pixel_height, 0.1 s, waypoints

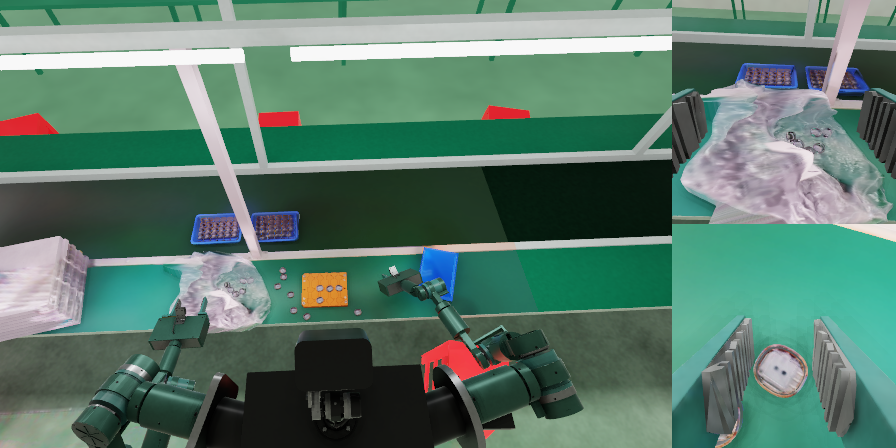R 214 1416 705, -25 76 61, 92 -1 38, 31. L -483 1156 478, -3 36 93, 100 -4 5, 80. Camera 1440, 0 82 57, 100 1 0

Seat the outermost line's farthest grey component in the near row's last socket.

R388276025500501500469 L192303284500500500500
